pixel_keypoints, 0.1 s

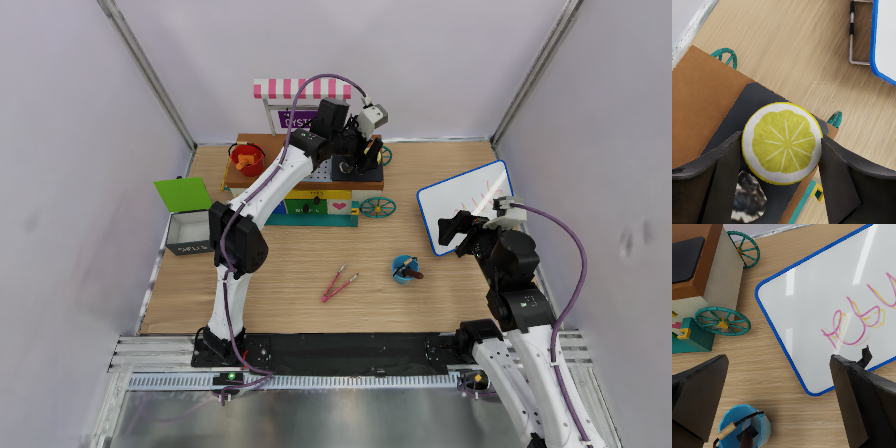R 298 0 733, -7 -71 70, 97 12 21, 87. L 92 -185 833, 77 -11 63, 48 76 -45, 58. Camera 863, -2 -51 -86

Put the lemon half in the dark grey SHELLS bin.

R643559500 L500398498540412500527387495
